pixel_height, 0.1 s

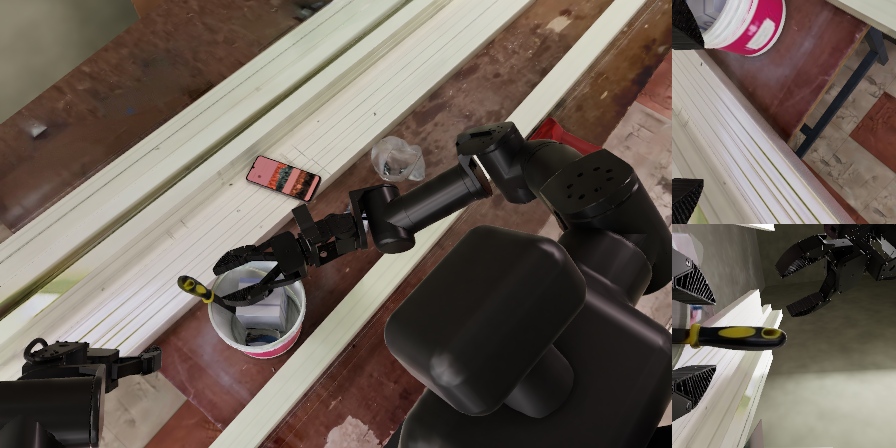R -208 954 335, -92 5 -40, -39 7 92, 54. L -354 909 203, 2 91 42, -100 0 4, 105. Camera 1140, 0 90 43, 100 0 0

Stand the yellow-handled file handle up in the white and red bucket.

R238274206500500500510 L124351231500500500501
